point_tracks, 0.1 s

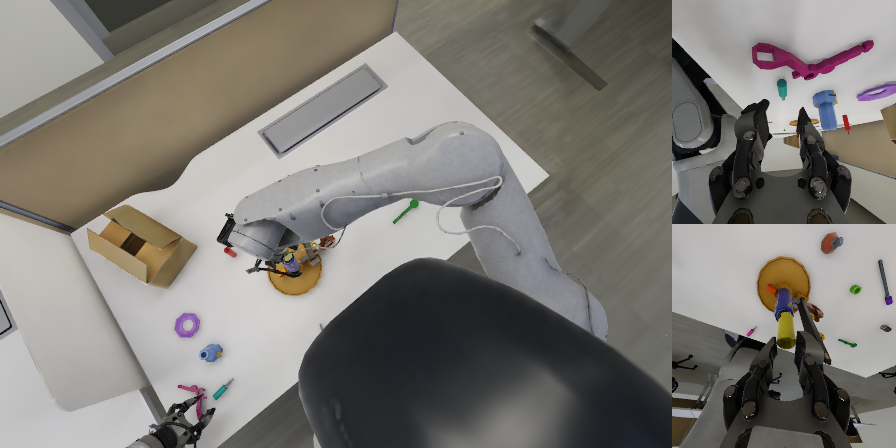R -126 65 776, -2 26 97, 40 -89 24, 25. L -343 469 837, 33 -10 94, -70 -69 17, 35. Camera 1007, 0 -30 -95
0: (275.3, 240.7, 0.661)
1: (279.1, 259.7, 0.771)
2: (287.3, 242.7, 0.782)
10: (164.5, 439.4, 0.724)
11: (196.2, 397.4, 0.842)
12: (209.6, 414.3, 0.832)

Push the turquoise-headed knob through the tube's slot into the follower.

0: (275.3, 240.7, 0.660)
1: (280.9, 256.2, 0.773)
2: (285.7, 246.1, 0.780)
10: (166.6, 437.8, 0.732)
11: (197.9, 396.8, 0.849)
12: (211.3, 413.5, 0.839)
